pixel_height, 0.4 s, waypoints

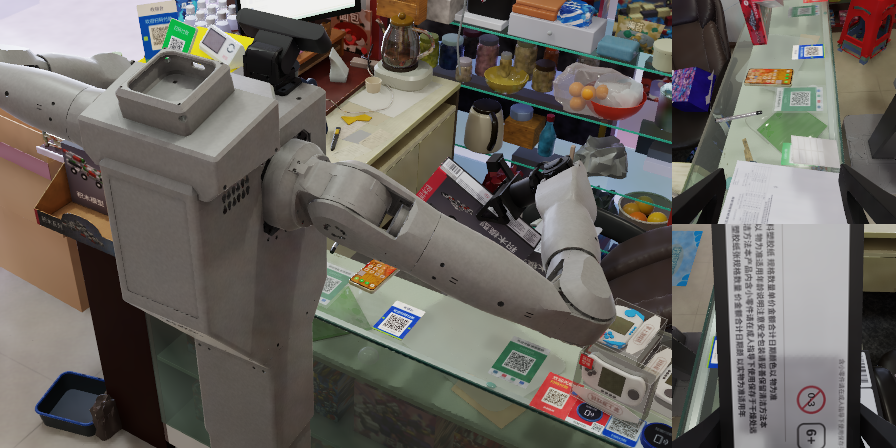R 336 1163 1703, -65 65 39, 51 0 86, 58. L -317 1123 1974, 78 51 -35, -46 11 -88, 69. Base. Head 0 55. Camera 1466, 0 58 82, 100 0 0

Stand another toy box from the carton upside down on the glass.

R505246221476500459459 L160131318524496536493 B500500500
